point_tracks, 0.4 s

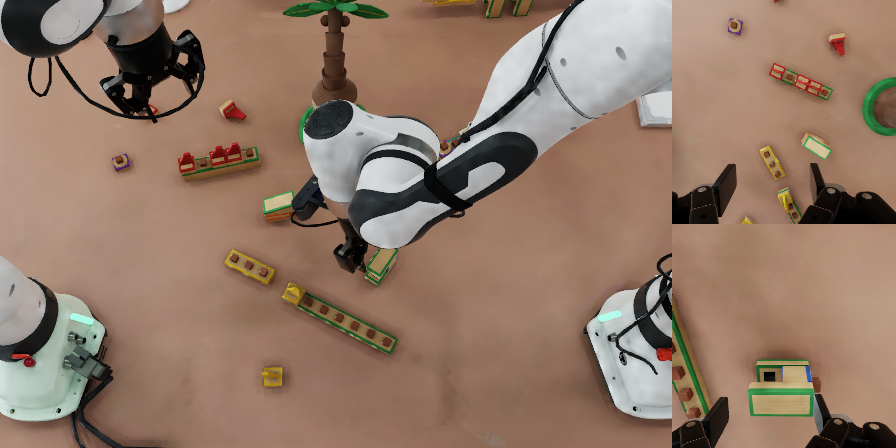R 66 50 1024, 21 53 82, 56 -76 34, 74. L -241 -176 839, 4 40 92, 80 -57 21, 65. Camera 1048, -2 -40 -92
0: (360.7, 215.8, 0.926)
1: (358.3, 272.5, 1.008)
2: (386.6, 232.0, 1.040)
10: (143.0, 48.9, 0.729)
11: (196.1, 89.2, 0.848)
12: (146.7, 119.4, 0.830)

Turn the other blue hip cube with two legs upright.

0: (377.1, 199.9, 0.901)
1: (373.3, 265.3, 0.971)
2: (389.1, 222.4, 1.021)
10: (115.0, 5.1, 0.690)
11: (171.7, 52.3, 0.811)
12: (122.4, 86.1, 0.790)
